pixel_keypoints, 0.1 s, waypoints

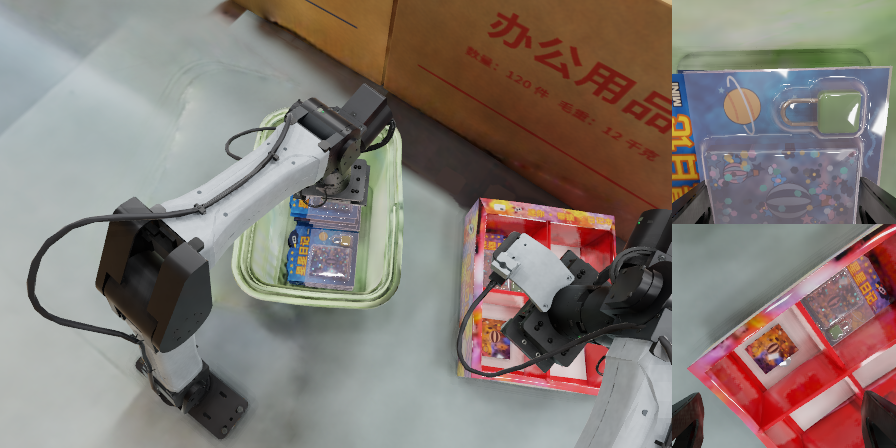R 246 105 547, -9 13 99, 68 -71 15, 80. L -6 -55 738, 1 19 98, 99 11 -3, 69. Camera 783, 0 -34 -94

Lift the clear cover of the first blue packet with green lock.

R758636470666661482720570475 L495416495526454495467444496
